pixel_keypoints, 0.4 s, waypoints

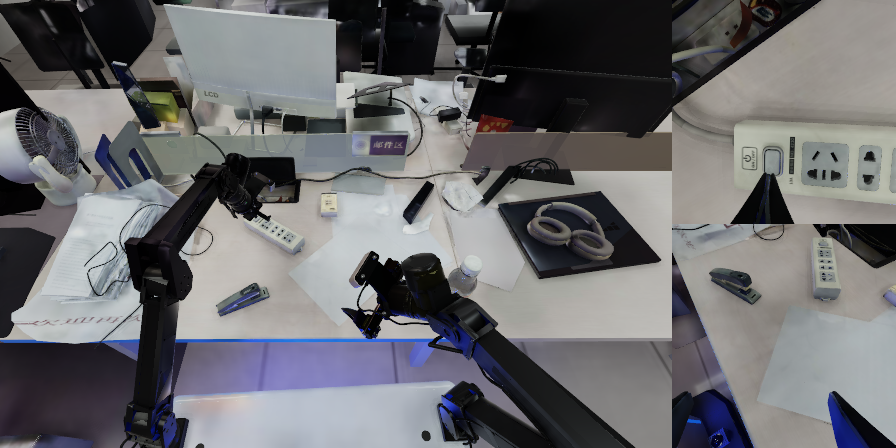R 45 147 673, -70 3 71, 51 -67 54, 87. L -245 -29 952, 10 30 95, 83 50 -25, 0. Camera 794, -2 -62 -79

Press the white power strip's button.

R570616509510637513536574514 L404465506
